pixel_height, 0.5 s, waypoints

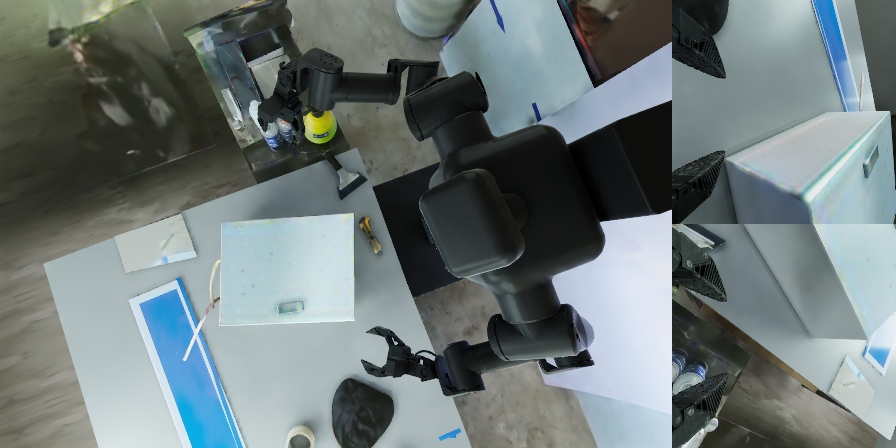R -182 1123 358, -30 84 -45, -85 -2 53, 86. L 87 1234 -291, -76 64 13, 19 2 98, 86. Camera 1345, 0 100 9, 100 0 0

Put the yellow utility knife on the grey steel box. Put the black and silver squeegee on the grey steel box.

R283142217503486499501 L366334114499513497499
